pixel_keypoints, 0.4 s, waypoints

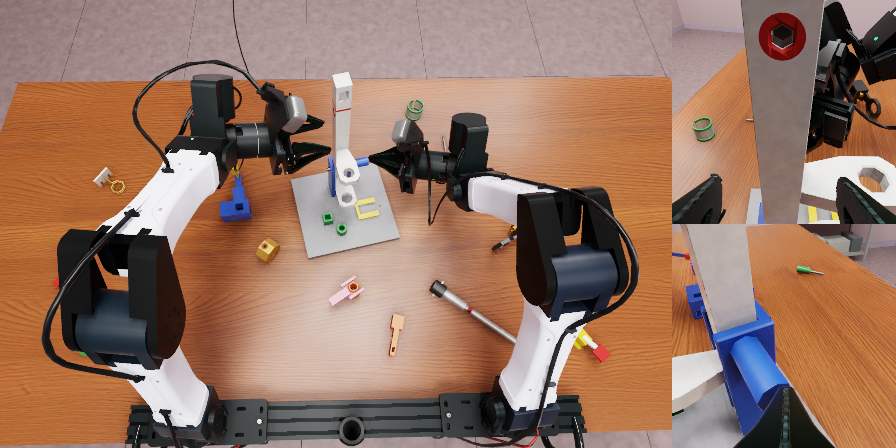R 77 -129 784, -93 -17 33, 29 -88 38, 0. L -27 -149 674, 94 -12 33, 24 90 -36, 55. Camera 795, 1 -37 -93

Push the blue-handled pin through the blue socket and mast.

R594419496531417493534405493 L414376499489400498480343501
